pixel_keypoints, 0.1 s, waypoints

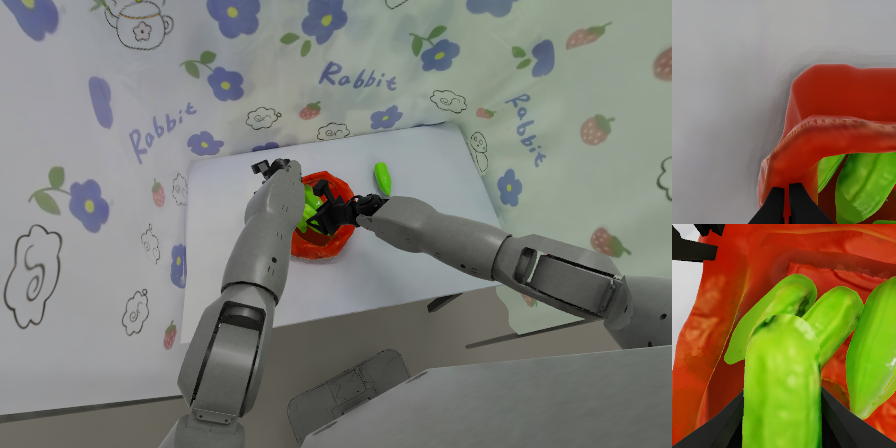R -64 -18 967, -74 6 67, 51 -60 62, 42. L -181 -52 952, -30 27 91, 81 -44 40, 2. Base. Head -26 65. Camera 954, 0 -42 -91

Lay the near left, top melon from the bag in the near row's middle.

R511480480478481503491467489 L443452500440472498435475502 B500500499 E500496
